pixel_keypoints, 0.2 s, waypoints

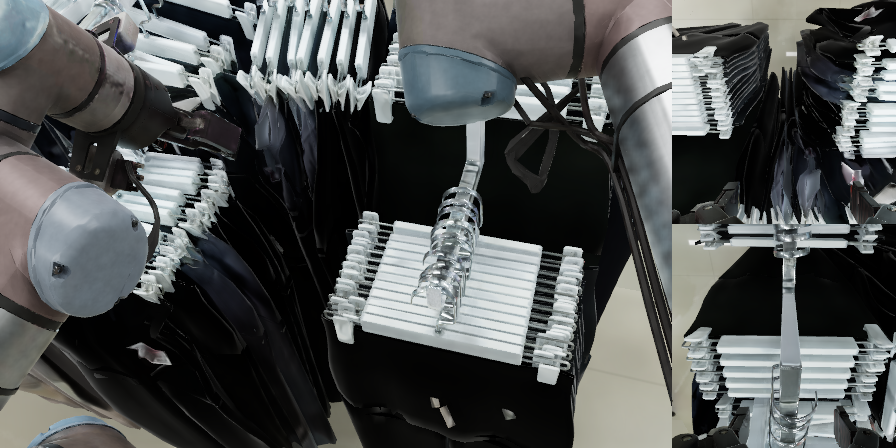R 158 -215 708, 32 4 95, -93 -16 33, 70. L -155 -90 735, 32 16 94, -92 -17 34, 88. Camera 1860, -17 -60 -78

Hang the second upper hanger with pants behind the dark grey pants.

R629149510682215509605207507
